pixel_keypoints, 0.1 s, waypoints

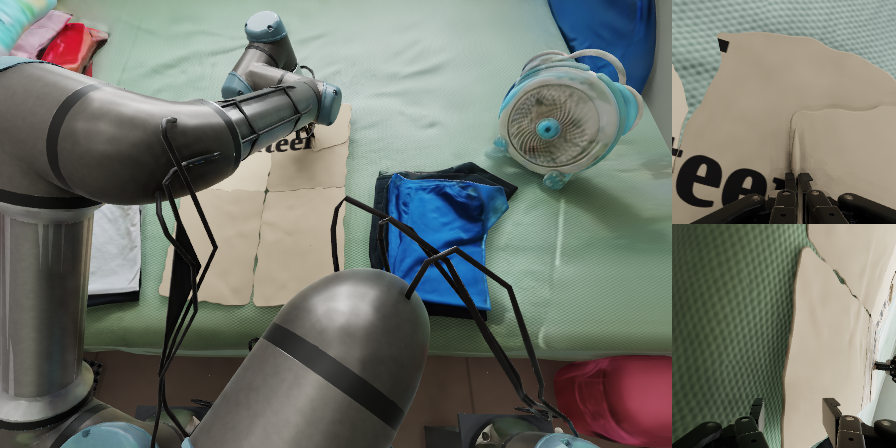R -40 170 786, 5 -48 88, -29 -85 -45, 51. L -69 -242 989, 23 45 87, 94 -32 -8, 6. Camera 814, -1 -45 -89

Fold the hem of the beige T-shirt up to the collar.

R476657520487616519476574516 L456309492477357492470361492
